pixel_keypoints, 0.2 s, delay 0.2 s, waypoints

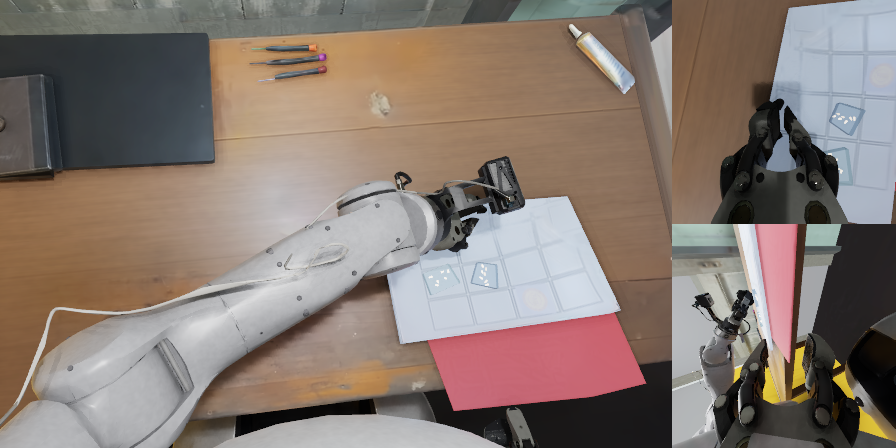R 246 280 752, -10 -81 58, -3 58 81, 49. L 202 -9 793, 63 -7 77, 30 94 -15, 0. Camera 788, 8 -19 -98

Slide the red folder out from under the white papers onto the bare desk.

R692884516673759518660780512 L591501504632502504627483504
